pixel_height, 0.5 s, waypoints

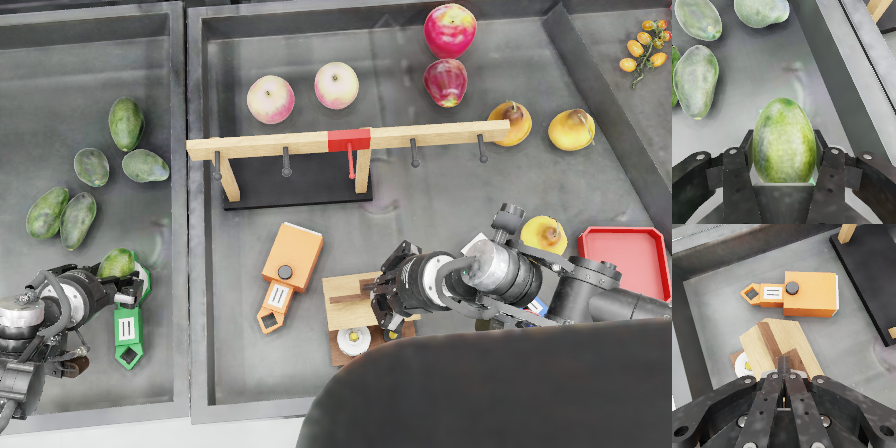R 51 901 212, -48 87 13, 29 1 96, 0. L -345 981 257, 11 86 49, 98 0 -22, 55. Camera 1053, 0 94 33, 100 0 0

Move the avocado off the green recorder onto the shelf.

R366253146502511499500 L117274072500500500494
